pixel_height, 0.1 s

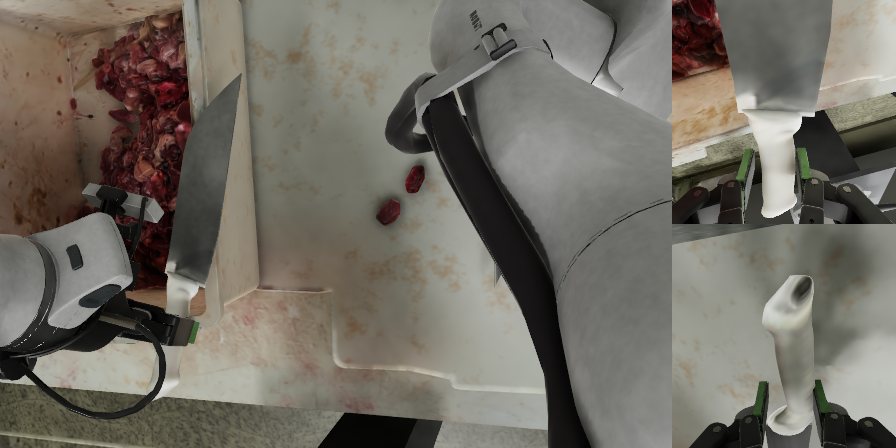R -13 792 156, -36 93 3, 93 36 0, 42. L -359 608 -156, 11 94 -32, 98 -17 -14, 41. Camera 841, -28 96 -7, 96 28 0

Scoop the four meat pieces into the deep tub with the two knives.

R497059067505510515461 L202341225510508516460
